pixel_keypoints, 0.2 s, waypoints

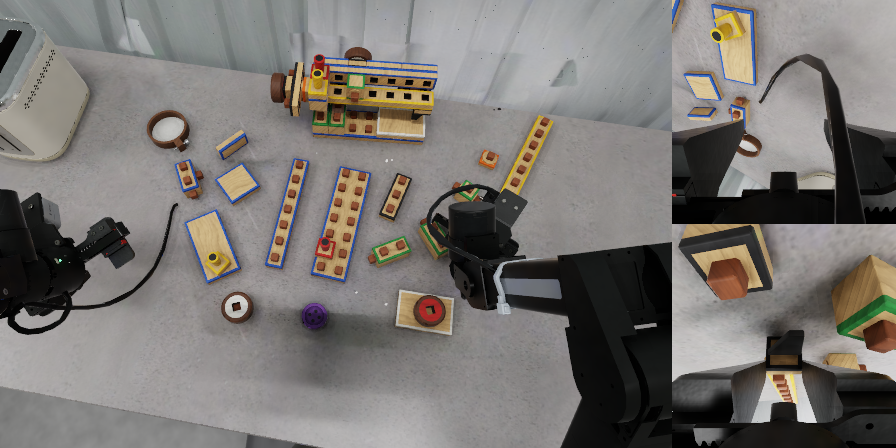R 267 15 774, 41 -26 88, -81 -55 21, 31. L -321 53 599, 4 -3 100, -84 54 5, 70. Camera 757, 0 -37 -93

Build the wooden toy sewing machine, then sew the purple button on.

R649527463658505477648495467 L209576500244583500298530500
